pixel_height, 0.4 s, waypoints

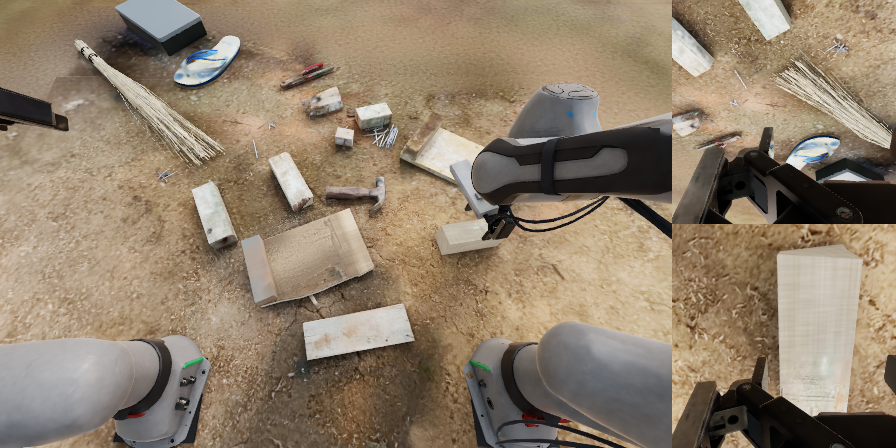R 349 619 268, 2 98 -20, -18 20 96, 88. L -447 301 294, 0 87 49, -100 -1 1, 88. Camera 699, -1 92 40, 100 1 0

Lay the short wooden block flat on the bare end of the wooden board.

R470235041498500499500
